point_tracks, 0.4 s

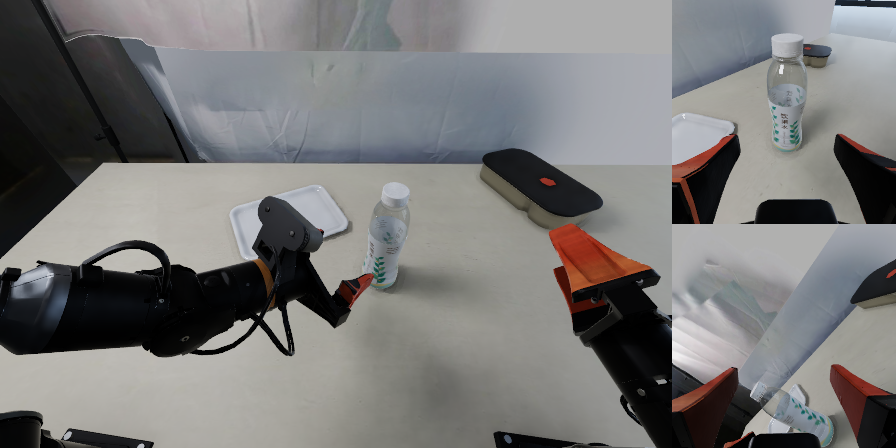R 256 40 296, -10 -76 64, 58 48 66, 100. L 2 50 393, 69 -16 71, 66 55 -52, 100. Camera 468, 1 -70 -71
0: (668.0, 387.6, 0.219)
1: (570.4, 236.2, 0.256)
2: (571.5, 280.0, 0.335)
10: (265.0, 284.5, 0.308)
11: (367.1, 285.9, 0.362)
12: (312.1, 234.7, 0.424)

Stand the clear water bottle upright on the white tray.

10: (277.0, 284.3, 0.313)
11: (377.1, 285.2, 0.365)
12: (321.5, 234.3, 0.427)
